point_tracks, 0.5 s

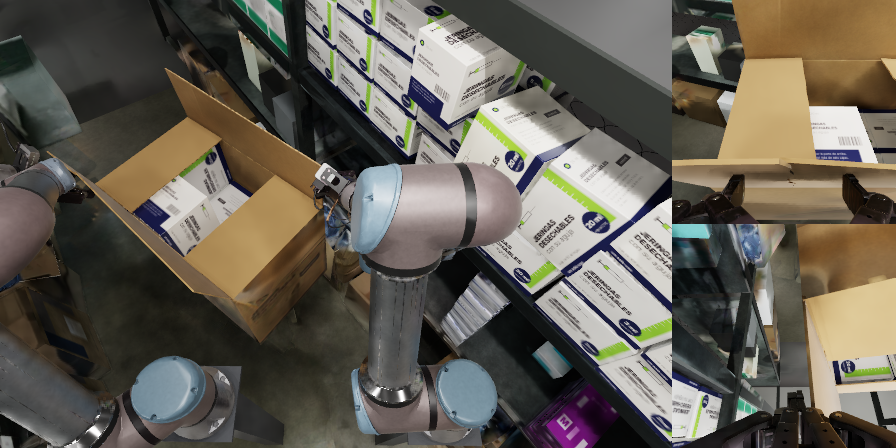R -35 -130 1092, -46 -36 81, -85 46 -28, 1. L -676 -103 1055, 40 -3 92, 78 53 -32, 88. Camera 990, 0 -52 -85
0: (344.1, 189.9, 0.995)
1: (326.6, 175.6, 1.095)
2: (320.3, 178.7, 1.089)
10: (35.5, 183.0, 0.945)
11: (96.4, 195.8, 1.038)
12: (73.3, 175.9, 1.073)

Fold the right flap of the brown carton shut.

0: (339.4, 194.4, 0.987)
1: (317.4, 181.8, 1.082)
2: (311.7, 185.6, 1.075)
10: (51.5, 173.4, 0.965)
11: (109.9, 186.8, 1.057)
12: (86.8, 167.5, 1.092)
